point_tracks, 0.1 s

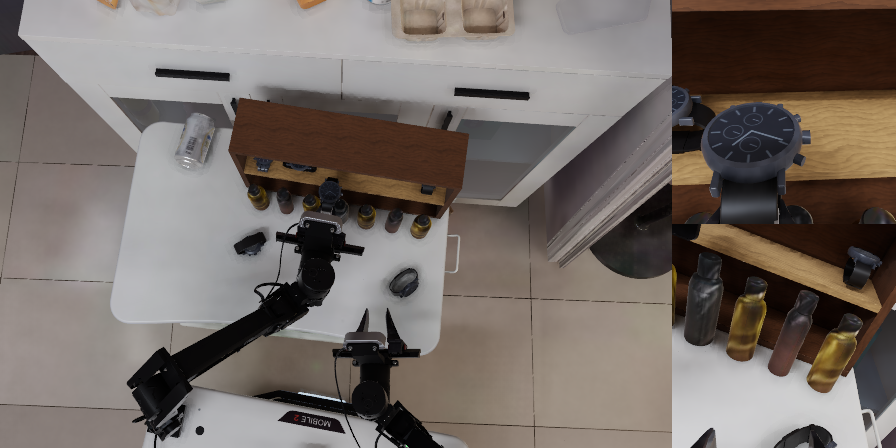R 81 177 1250, 6 -91 40, 96 -5 -27, 40. L -18 -27 1252, 18 -87 46, 98 18 -5, 21. Camera 1394, 0 -22 -98
0: (375.1, 376.2, 1.201)
1: (362.6, 314.6, 1.258)
2: (392.3, 314.2, 1.242)
10: (314.7, 265.3, 1.197)
11: (337.2, 212.3, 1.251)
12: (316.7, 208.5, 1.253)

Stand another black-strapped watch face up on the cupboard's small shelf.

0: (375.0, 376.2, 1.201)
1: (362.5, 314.7, 1.258)
2: (392.4, 314.2, 1.242)
10: (314.6, 262.5, 1.200)
11: (330.2, 206.6, 1.248)
12: (320.2, 205.0, 1.248)
